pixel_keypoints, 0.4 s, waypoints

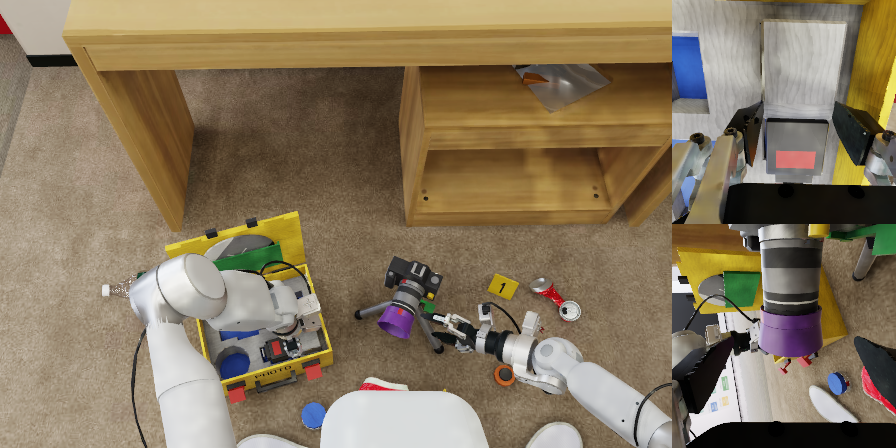R 206 228 1368, -82 -15 56, 38 57 72, 93. L -104 299 1518, 6 45 89, 28 85 -45, 56. Camera 1581, -1 -47 -88

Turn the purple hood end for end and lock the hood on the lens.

R640670500583632498597667502 L453657506462692509456663502
